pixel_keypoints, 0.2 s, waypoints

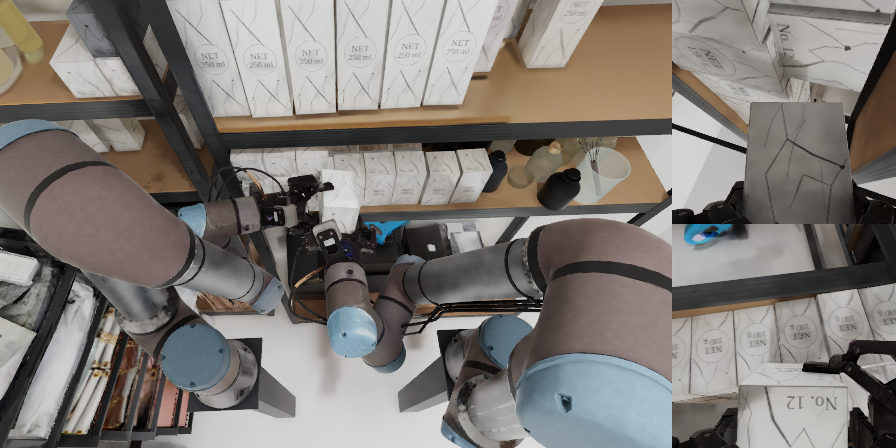R 3 -14 821, -8 -64 77, -99 -5 -14, 87. L -15 -53 854, 90 -18 40, 14 -76 -64, 78. Camera 876, -2 -50 -86

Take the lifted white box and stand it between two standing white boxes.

R538570444555514459503515461 L426487490476450512475497484
